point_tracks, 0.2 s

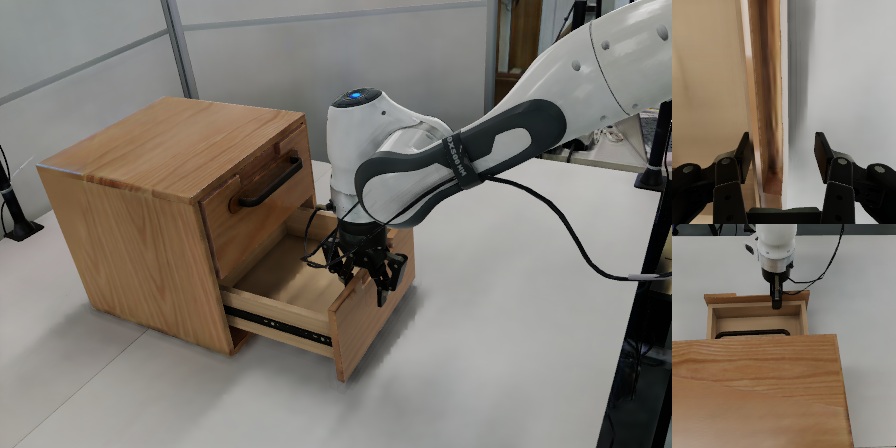R 48 116 1002, 6 83 55, 87 22 -44, 55. Camera 765, -9 -84 -53
0: (362.8, 234.8, 0.936)
1: (345.4, 288.7, 1.018)
2: (386.4, 301.4, 0.985)

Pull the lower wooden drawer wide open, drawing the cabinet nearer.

0: (376.4, 222.3, 0.962)
1: (359.5, 276.3, 1.044)
2: (397.5, 287.4, 1.013)
